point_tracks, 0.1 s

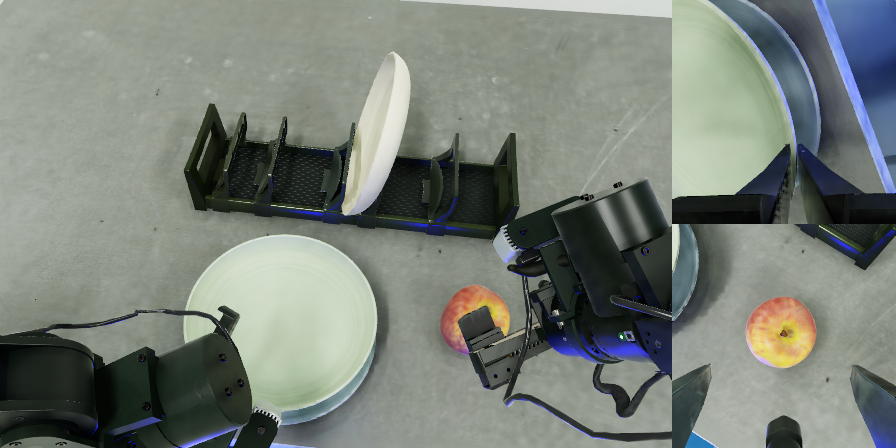R 167 87 552, -20 15 97, 91 -34 24, 88. L -106 161 567, 24 17 96, -45 89 -4, 4. Camera 623, 0 -58 -81
0: (599.7, 319.6, 0.436)
1: (467.8, 341.3, 0.539)
2: (566.0, 297.4, 0.565)
10: (157.3, 411.8, 0.452)
11: (218.1, 406.2, 0.567)
12: (229.8, 383.4, 0.568)

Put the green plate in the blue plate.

0: (599.6, 319.7, 0.436)
1: (467.8, 341.4, 0.540)
2: (566.0, 297.3, 0.565)
10: (167.5, 414.3, 0.471)
11: (226.6, 408.9, 0.585)
12: (236.0, 390.2, 0.586)
